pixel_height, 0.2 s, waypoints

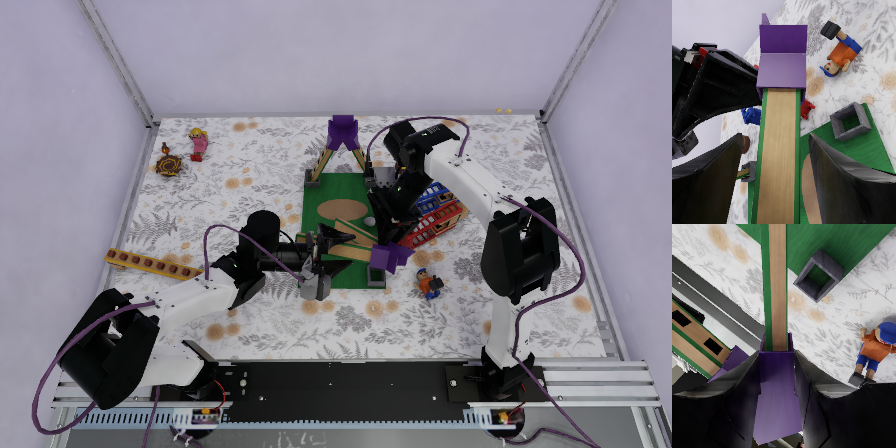R 94 799 429, -45 87 -23, 78 50 38, 25. L 16 776 395, 99 16 4, -10 78 -61, 53. Camera 944, -1 86 51, 100 1 0

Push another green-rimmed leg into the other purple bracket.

R389241140503497497475 L329253171498503501501
